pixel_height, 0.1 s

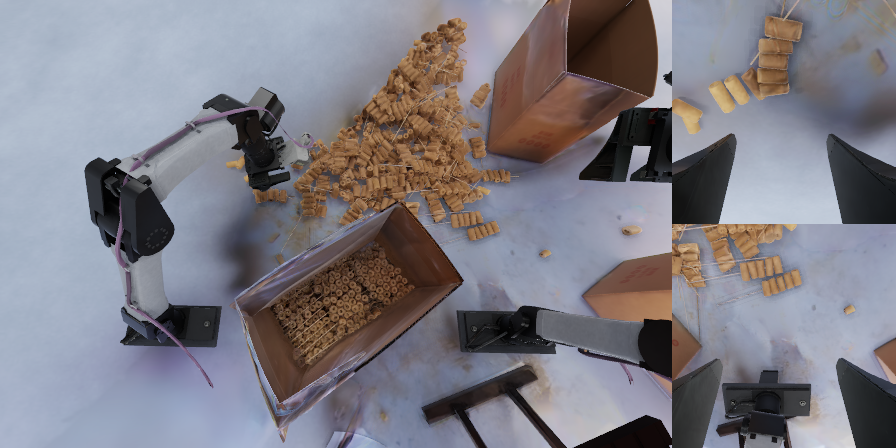R 467 414 213, -1 89 46, 100 2 -2, 87. L -203 671 335, 12 99 1, 19 -2 -98, 69. Camera 830, -1 96 28, 100 1 0

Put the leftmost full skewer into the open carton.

L274179133501510498499
